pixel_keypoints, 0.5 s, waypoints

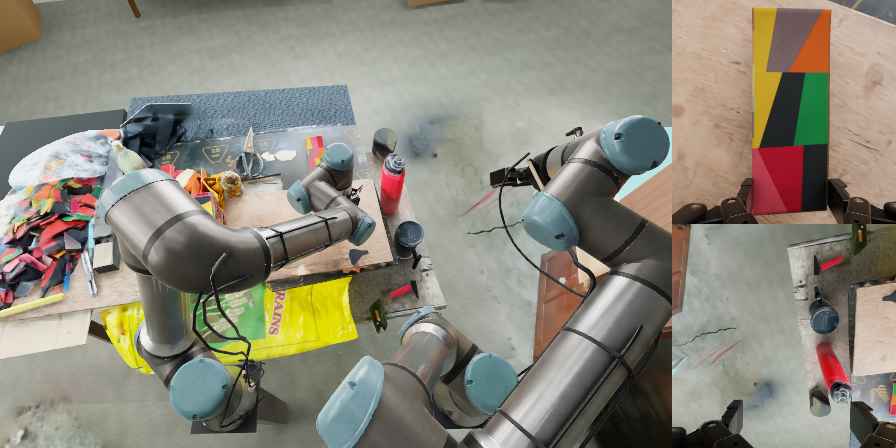R 383 -87 769, -1 5 100, -100 0 -1, 87. L 5 -10 1142, 0 51 86, 88 -41 25, 63. Camera 1046, 0 -50 -86

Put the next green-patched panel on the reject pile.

R711424500703440500652439500 L499445509506474505492483512
